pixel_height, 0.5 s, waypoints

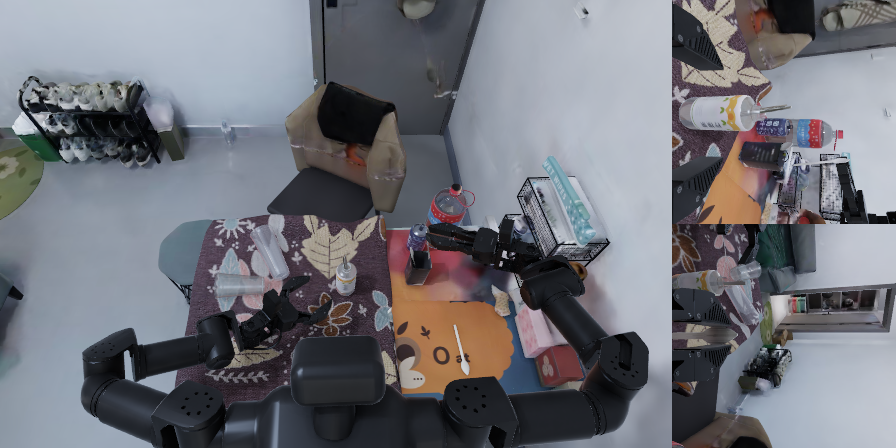R 278 956 606, -88 24 42, 43 -1 90, 22. L -35 1099 500, 71 26 65, 68 0 -74, 95. Camera 1245, 1 83 55, 100 -1 0

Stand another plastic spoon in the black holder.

R424240231499500501478 L322289146500500500501
